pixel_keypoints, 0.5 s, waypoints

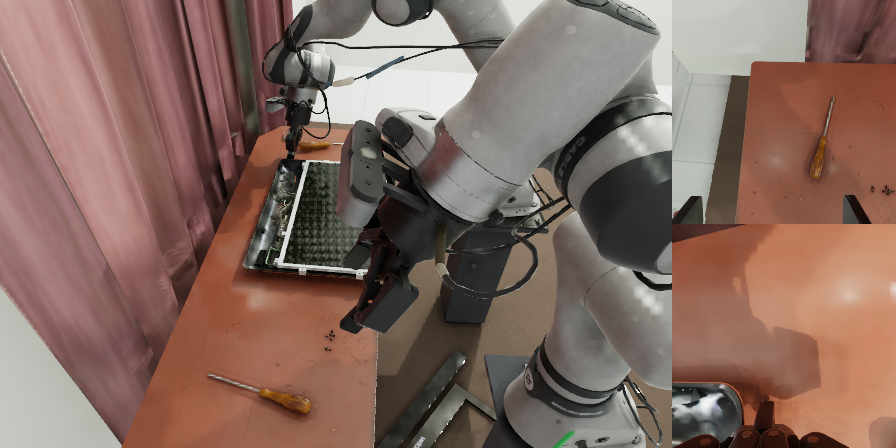R -143 -206 1410, -21 90 38, 15 -36 92, 0. L 14 81 506, -50 64 58, 6 -64 76, 89. Camera 811, 0 -75 -67

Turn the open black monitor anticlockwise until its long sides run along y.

R452357476443415471446412478
